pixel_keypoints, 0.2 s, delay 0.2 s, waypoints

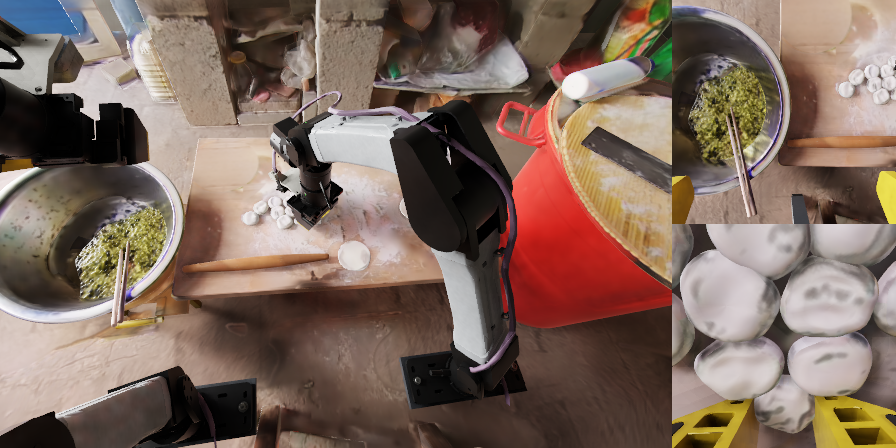R -47 -13 687, -7 51 86, 64 -64 43, 26. L -288 -81 356, -11 7 99, 99 -9 12, 94. Camera 601, 7 -50 -86

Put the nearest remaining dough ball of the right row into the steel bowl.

R481427450474489459486473456 L149327500307391501196400499
